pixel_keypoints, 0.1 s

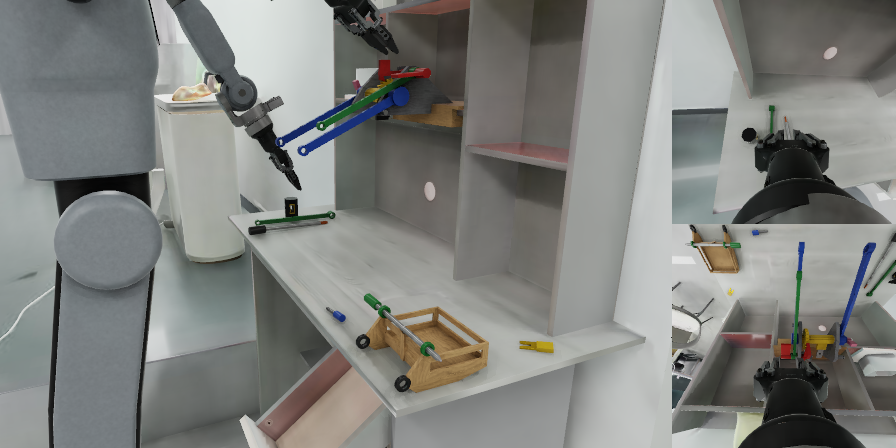R 96 -319 927, 69 56 46, -39 -25 89, 37. L -105 -104 1407, 52 81 26, 30 12 -95, 22. Camera 410, 0 -96 -28

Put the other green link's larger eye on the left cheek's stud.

R508167500559240503546242497 L440399514464454521462452515
